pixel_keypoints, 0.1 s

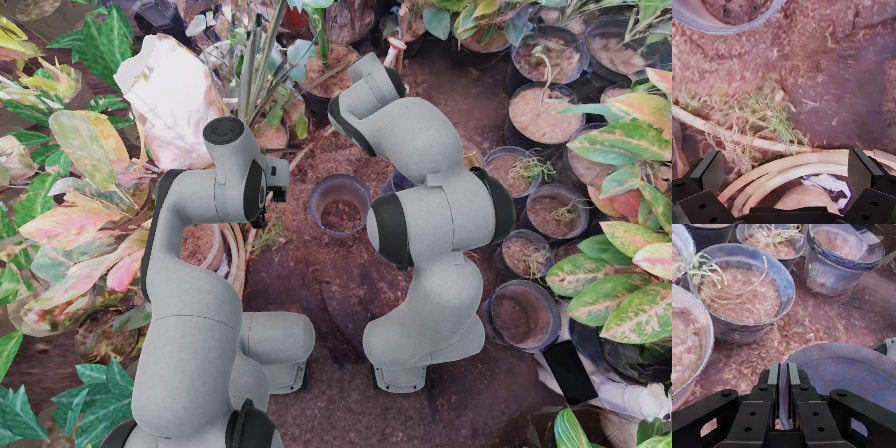R 235 -155 973, 54 73 42, -48 68 -56, 5. L -183 -43 885, 1 35 94, 1 94 -35, 85. Camera 1124, -1 -31 -95

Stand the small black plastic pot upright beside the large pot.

R564375527588427503584432509
